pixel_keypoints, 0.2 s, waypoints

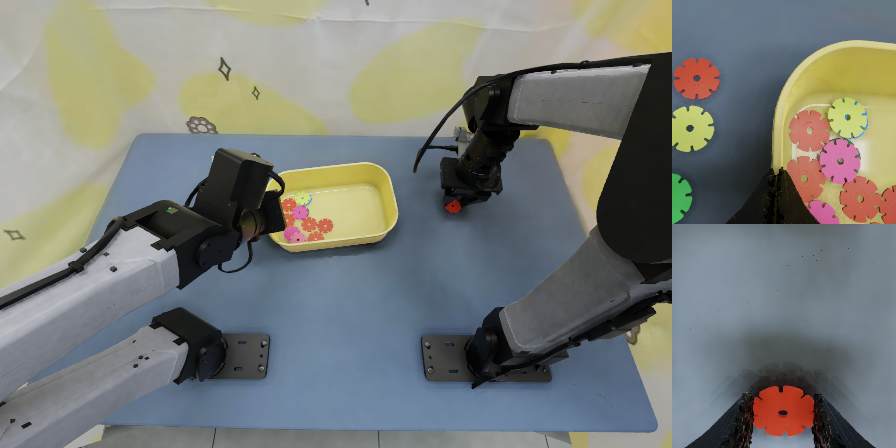R 243 -48 596, 1 48 88, 99 12 -8, 32. L -130 -29 545, 6 -21 98, 98 -19 -10, 3. Camera 538, -2 -44 -90

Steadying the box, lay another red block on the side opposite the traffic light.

R641404515606458515627462517 L408495500436475501427478499
